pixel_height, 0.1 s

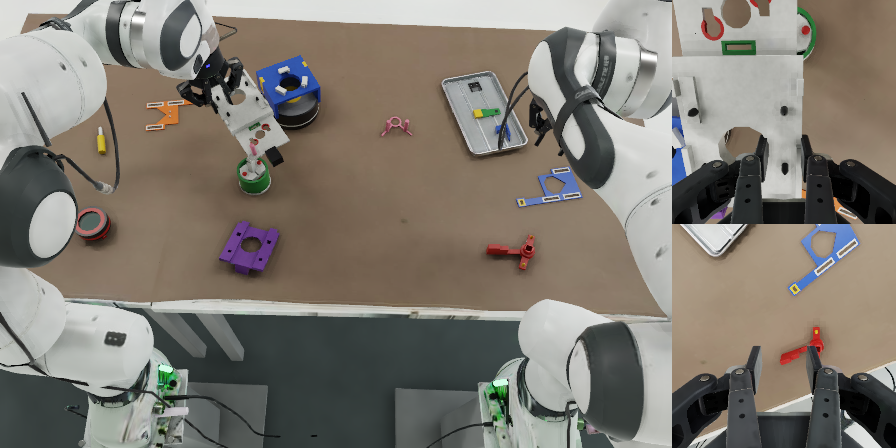R 410 785 555, 0 100 0, 88 0 -48, 41. L -222 865 705, 10 100 1, -86 9 -51, 30. Camera 1031, 2 90 44, 100 -2 0

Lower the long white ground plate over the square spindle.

R551144246500500500501 L222107149499517505470
